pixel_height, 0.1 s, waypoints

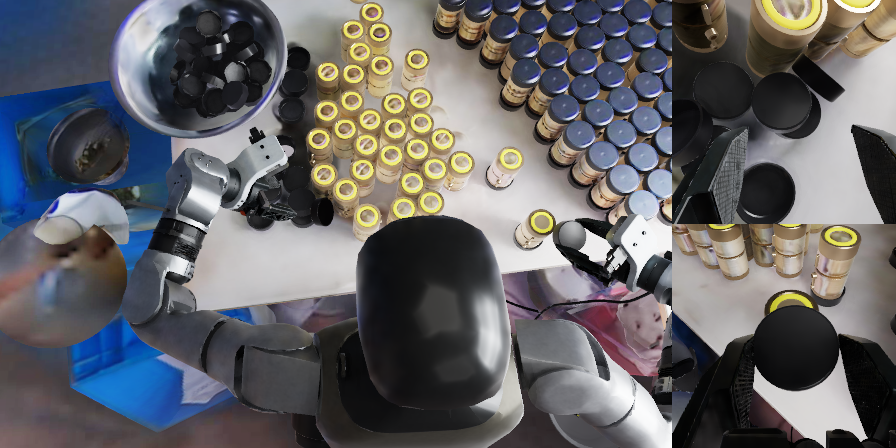R 329 843 238, -67 46 58, 66 0 75, 45. L -87 878 310, 61 78 8, 43 -25 -87, 56. Camera 949, -1 96 29, 100 1 0

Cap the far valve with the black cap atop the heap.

R556227102495499499488 L287198060501499499499
